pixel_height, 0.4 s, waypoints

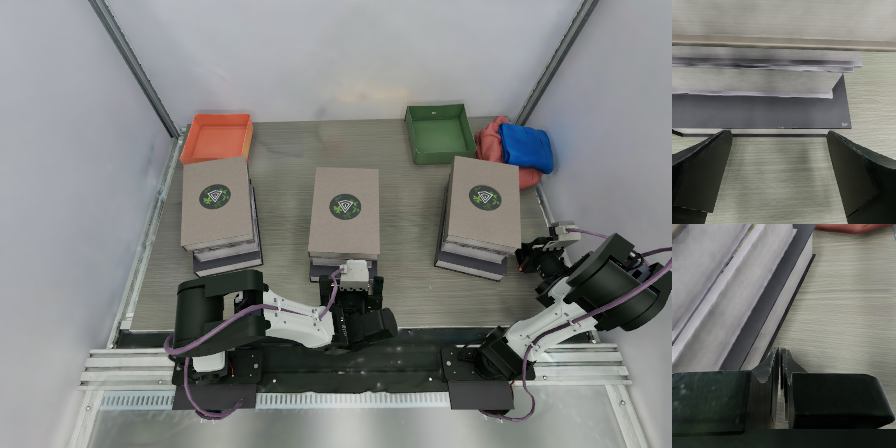R 465 820 407, -19 27 94, 98 16 15, 0. L 26 810 302, 5 35 93, 100 -3 -4, 92. Camera 853, -1 87 50, 100 2 0

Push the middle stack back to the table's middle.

R517245032500500500501 L357262054501495495500
